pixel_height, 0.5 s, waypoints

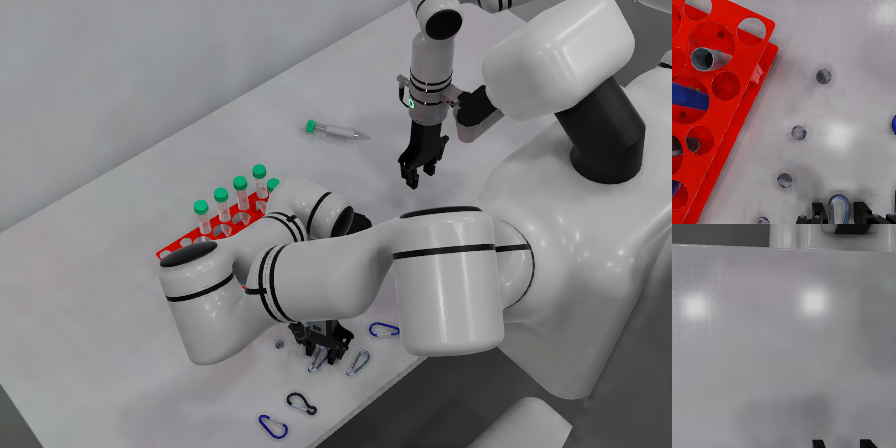R 133 1037 886, 0 100 0, -72 0 -69, 32. L -21 1106 609, 0 100 0, 92 0 -40, 27. Camera 1118, 0 80 60, 100 0 0

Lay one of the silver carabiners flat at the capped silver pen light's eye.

R421174081500500500501 L321350012500500500473
